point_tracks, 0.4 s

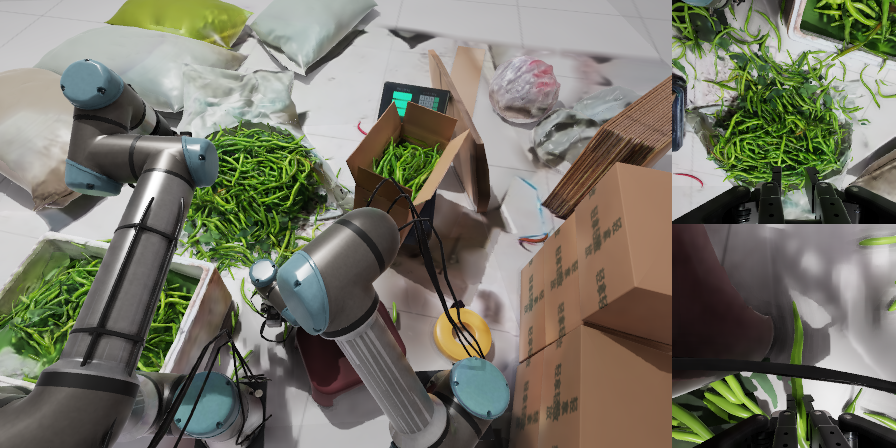R -164 300 1209, 7 57 82, -100 4 6, 9. L -370 -166 853, -2 13 99, -100 5 -3, 25. Camera 1228, 0 -57 -82
0: (278.3, 301.3, 1.111)
1: (290.1, 315.7, 1.208)
2: (281.3, 316.0, 1.210)
10: (150.7, 132.4, 0.734)
11: (165.6, 152.6, 0.853)
12: (185.3, 151.7, 0.854)

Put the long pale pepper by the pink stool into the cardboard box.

0: (279.1, 283.3, 1.110)
1: (290.0, 299.4, 1.208)
2: (281.5, 299.2, 1.210)
10: (150.5, 132.5, 0.735)
11: (165.7, 152.6, 0.853)
12: (185.1, 151.7, 0.854)
